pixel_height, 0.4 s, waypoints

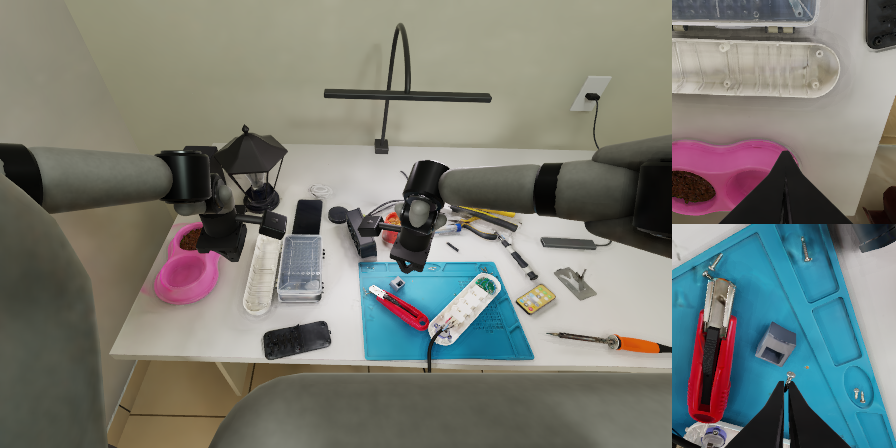R 153 573 415, -1 100 -1, 41 1 91, 3. L -191 505 389, 0 100 0, 2 0 -100, 0. Base. Camera 639, 1 73 69, 100 -1 0

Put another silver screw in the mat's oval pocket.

R429258058502482500497 L234258134 B500500500
